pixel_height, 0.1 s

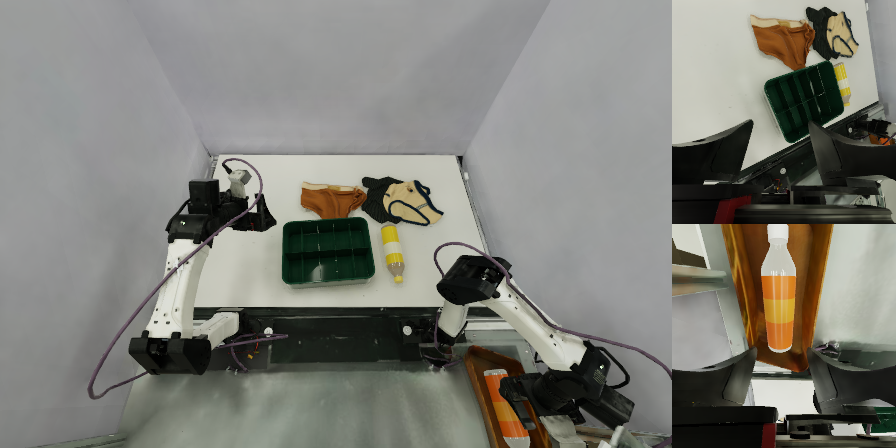R 463 816 4, 0 95 -32, -100 -3 -8, 78. L -219 682 436, 45 62 64, 89 -34 -30, 91. Camera 943, 0 85 52, 100 0 0

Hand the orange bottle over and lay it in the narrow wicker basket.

R522393138498500498501 L260219260500500500501
